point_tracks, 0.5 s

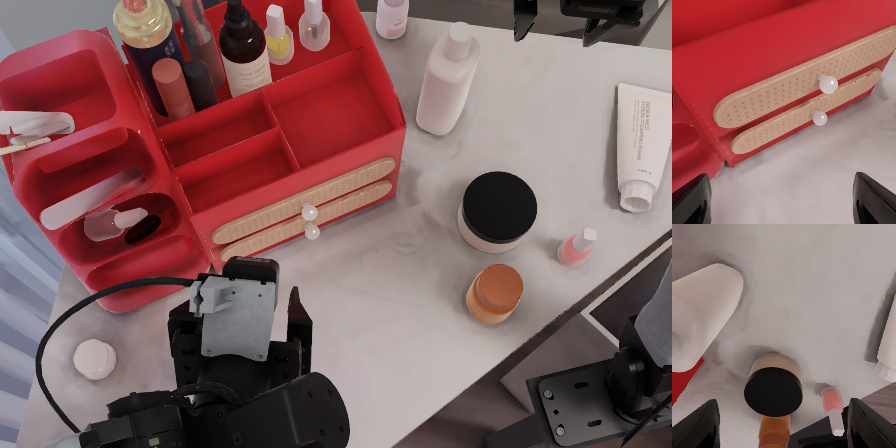R 210 -188 746, -6 39 92, 100 9 3, 65. L -76 67 700, 6 -61 79, 100 7 -2, 71. Camera 829, 0 -35 -94
0: (600.6, -61.0, 0.635)
1: (510.5, 25.4, 0.744)
2: (597.3, 33.6, 0.747)
10: (229.7, 403.5, 0.605)
11: (302.4, 301.9, 0.699)
12: (202.2, 294.3, 0.701)

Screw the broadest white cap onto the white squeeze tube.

0: (647.0, -36.4, 0.692)
1: (550.4, 53.2, 0.791)
2: (642.4, 68.2, 0.792)
10: (167.9, 408.0, 0.612)
11: (234.4, 314.2, 0.716)
12: (145.6, 325.6, 0.720)
